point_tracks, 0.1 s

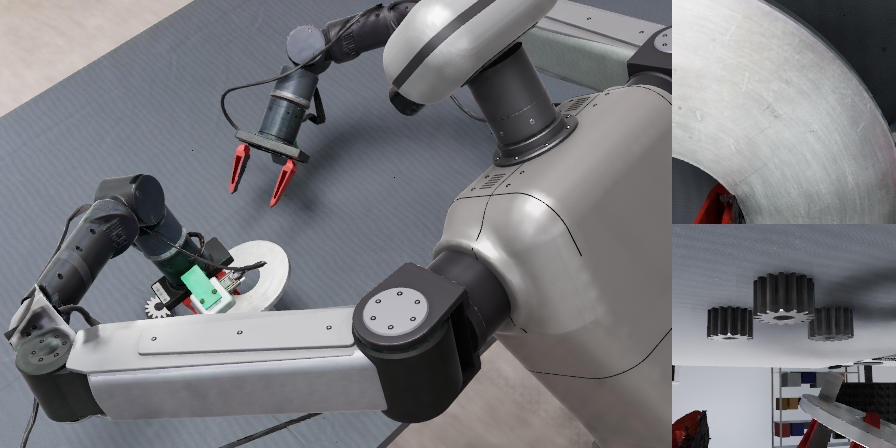R -123 -51 1518, -34 94 -2, 91 32 -27, 59. L -162 108 1393, 38 60 70, -77 62 -12, 44. Camera 1247, 0 -63 -78
0: (281.7, 115.1, 1.521)
1: (230.9, 181.8, 1.529)
2: (277.5, 198.5, 1.508)
10: (174.6, 251.5, 1.309)
11: (199.4, 317.3, 1.389)
12: (236.0, 287.8, 1.396)

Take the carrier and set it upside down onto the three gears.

0: (281.5, 115.0, 1.521)
1: (230.3, 181.6, 1.529)
2: (277.7, 198.5, 1.507)
10: (159.6, 240.3, 1.303)
11: (181.5, 298.0, 1.391)
12: (193.9, 290.1, 1.396)
